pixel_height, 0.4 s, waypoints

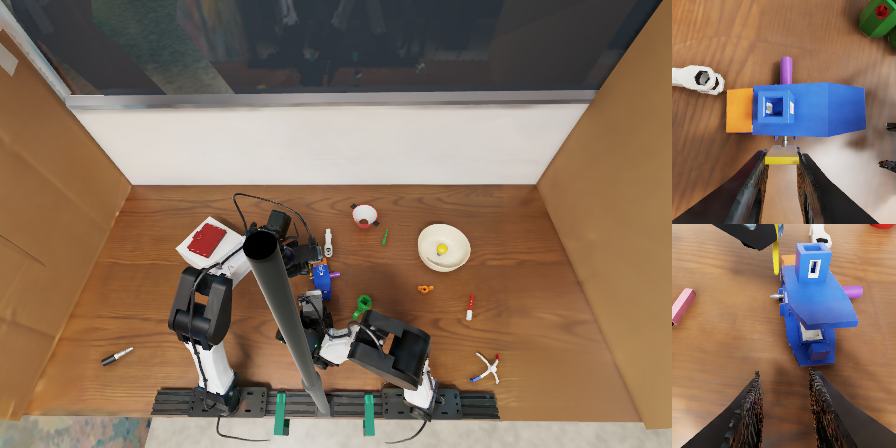R -76 970 347, -6 57 82, 99 -5 10, 33. L -103 924 451, 50 86 8, 16 0 -99, 17. Camera 1017, -1 83 55, 100 1 0

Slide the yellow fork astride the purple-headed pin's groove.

R314306048500500500501 L306269081501500501483
